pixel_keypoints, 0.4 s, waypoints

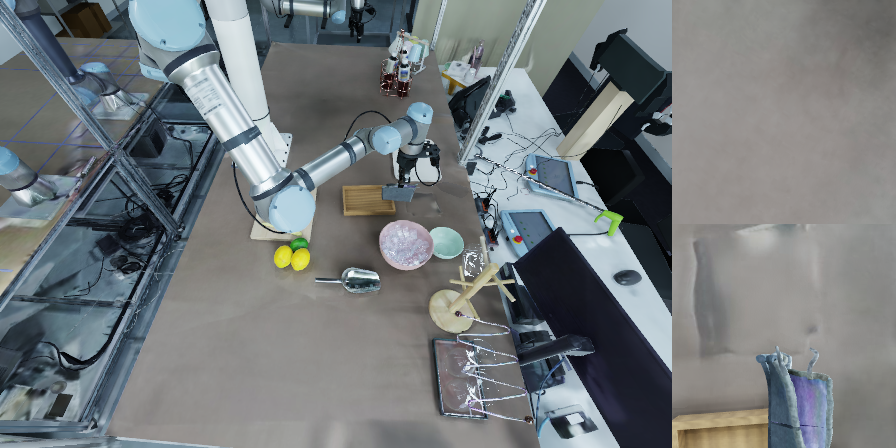R 251 -155 1112, 0 58 82, -5 81 -58, 9. L 119 -1144 1794, -3 60 80, 43 73 -54, 88. Camera 991, 1 -58 -82

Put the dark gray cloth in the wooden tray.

R543411476538444475539449481
